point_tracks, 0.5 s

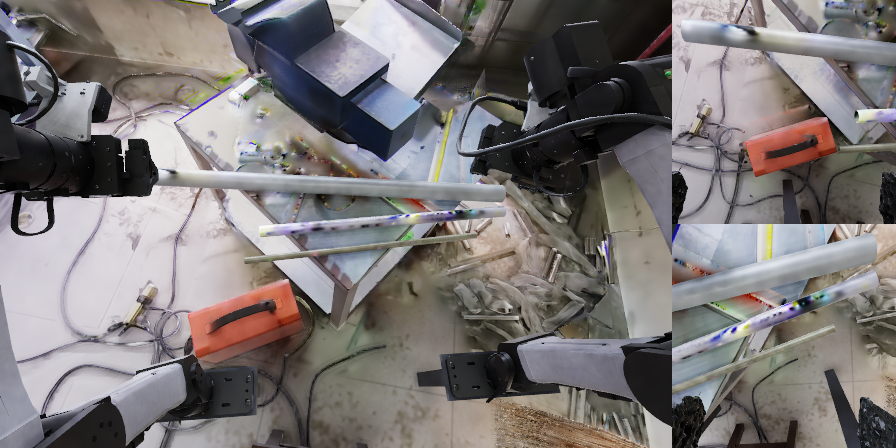R 256 -79 543, -4 14 99, 95 30 -1, 77. L -293 -65 461, -4 -3 100, 100 -4 4, 94. Camera 699, 3 -42 -90
0: (548.1, 146.2, 0.424)
1: (469.3, 164.5, 0.543)
2: (528.6, 183.0, 0.542)
10: (44.4, 162.5, 0.341)
11: (160.0, 173.8, 0.463)
12: (72.5, 177.2, 0.458)

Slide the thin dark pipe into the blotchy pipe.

0: (454.2, 165.8, 0.500)
1: (416.4, 189.2, 0.622)
2: (443.6, 224.0, 0.593)
